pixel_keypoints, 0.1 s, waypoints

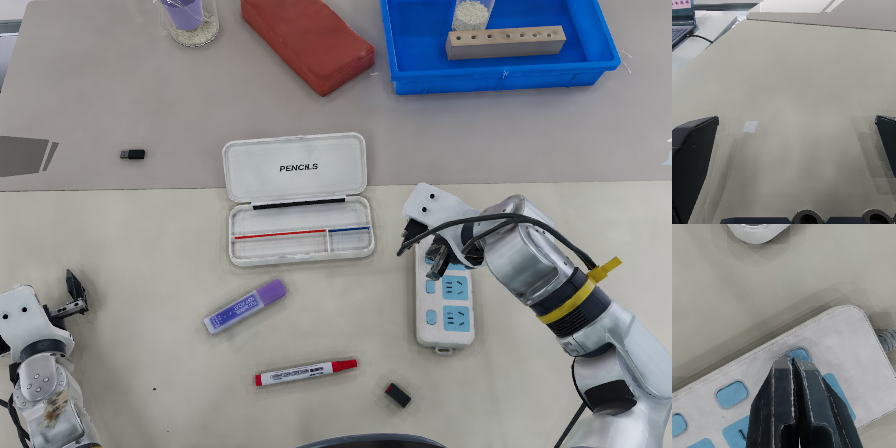R 128 40 691, -35 21 91, 51 -77 37, 0. L -403 83 695, -46 -64 62, 89 -35 30, 82. Camera 691, 0 -42 -91

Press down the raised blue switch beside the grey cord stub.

R651524510592556509599538509
